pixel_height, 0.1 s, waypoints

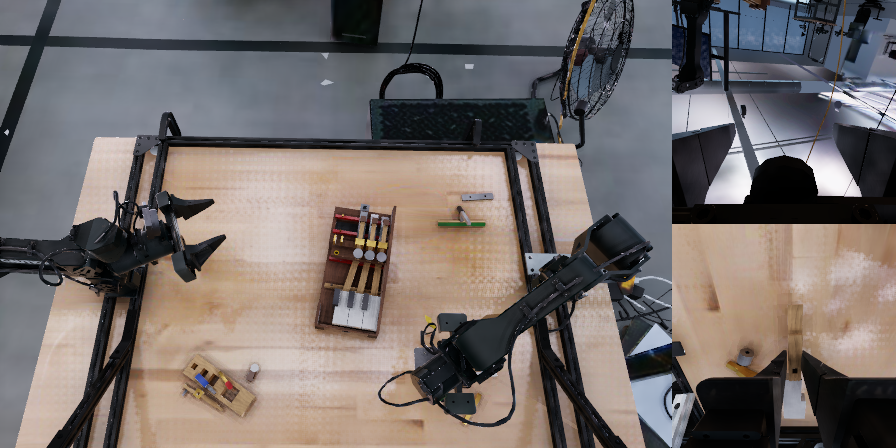R 243 998 147, 2 100 1, 1 -1 100, 14. L -210 828 386, 92 -9 39, -37 16 92, 80. Camera 1040, 2 91 42, 100 -2 0

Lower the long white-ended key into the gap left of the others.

R425344098497546498486 L214221211500500500500
